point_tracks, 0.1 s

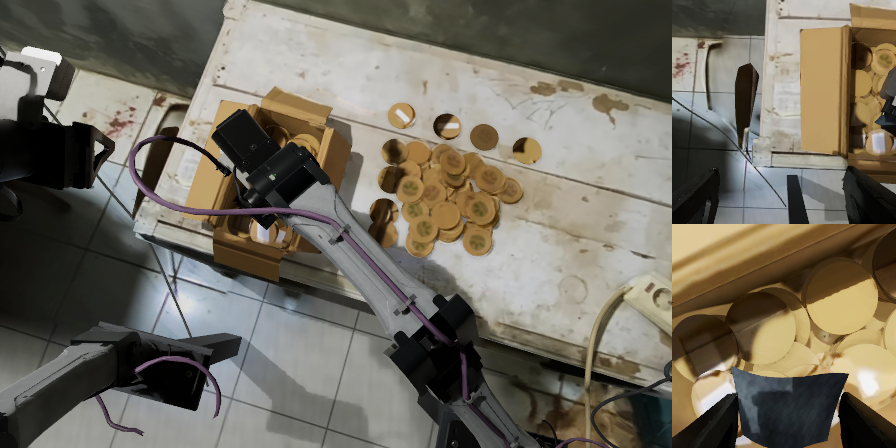R -111 -51 719, -23 0 97, 64 -75 15, 51. L -307 -99 512, 12 -27 95, 97 23 -6, 65. Camera 787, -1 -21 -98
0: (276.3, 187.4, 0.602)
1: (255.2, 209.1, 0.714)
2: (283.4, 177.9, 0.725)
10: (-12.6, 152.1, 0.397)
11: (111.7, 148.8, 0.509)
12: (44.7, 133.0, 0.514)

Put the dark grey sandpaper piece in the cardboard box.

0: (276.9, 189.9, 0.628)
1: (258.3, 211.9, 0.739)
2: (284.0, 183.0, 0.750)
10: (-12.4, 152.0, 0.397)
11: (111.8, 148.7, 0.509)
12: (44.7, 133.0, 0.514)
